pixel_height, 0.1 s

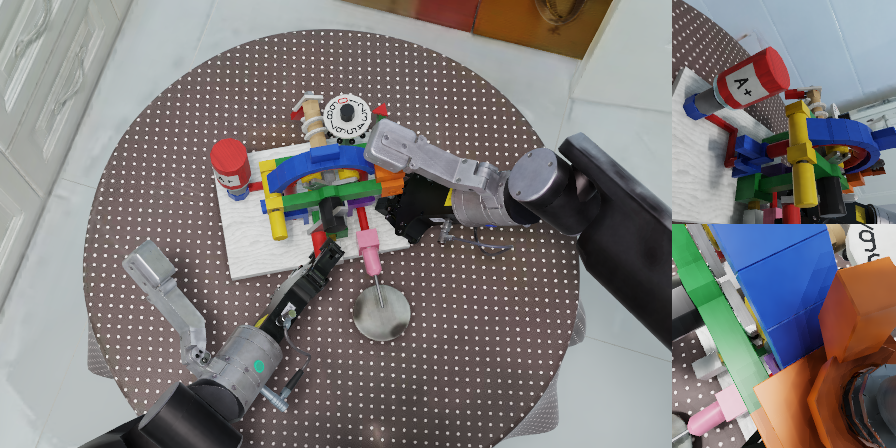R 60 1051 376, -62 75 22, 33 -1 94, 0. L -14 989 298, 47 36 80, 49 -86 10, 17. Camera 1075, 0 95 32, 100 0 0

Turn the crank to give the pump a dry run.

R389214015498501498500 L307253099500499500483
